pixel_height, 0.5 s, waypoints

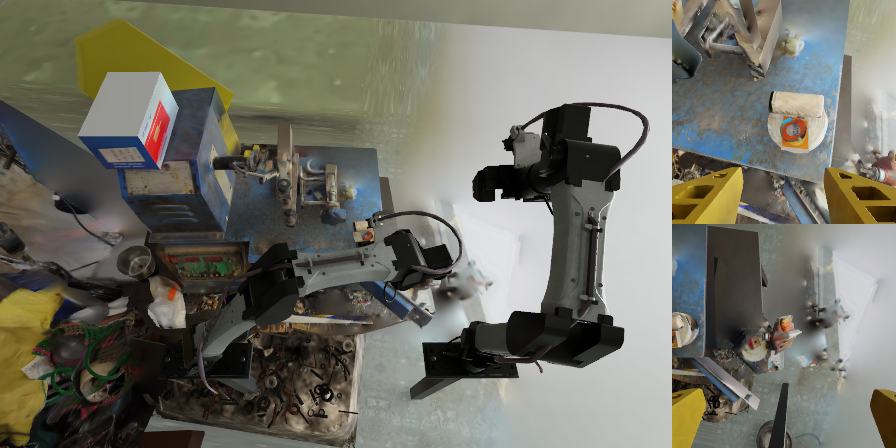R 336 622 440, -4 89 46, 100 3 3, 93. L 81 795 412, -22 63 74, 97 5 25, 46. Camera 1193, -1 86 50, 100 1 0

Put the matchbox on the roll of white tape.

R506189572500500500501 L377242404498500495501
